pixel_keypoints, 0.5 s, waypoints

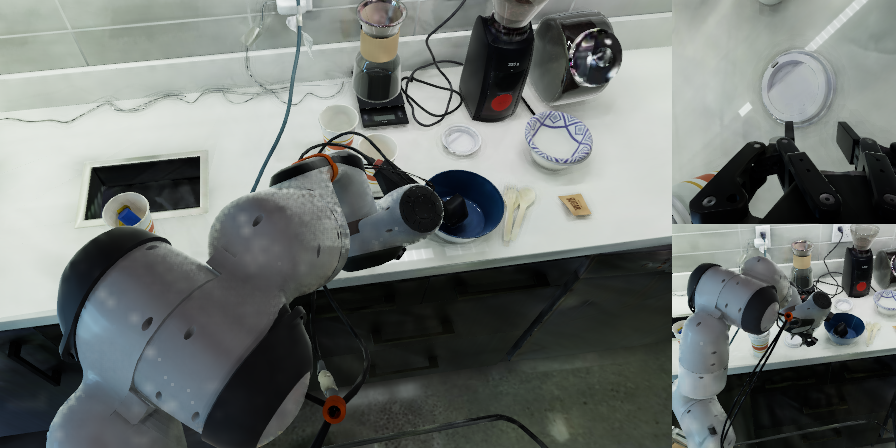R 55 29 1070, -19 14 97, 79 61 6, 40. Camera 972, 0 -54 -84

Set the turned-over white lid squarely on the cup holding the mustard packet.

R543490534510528518553531524
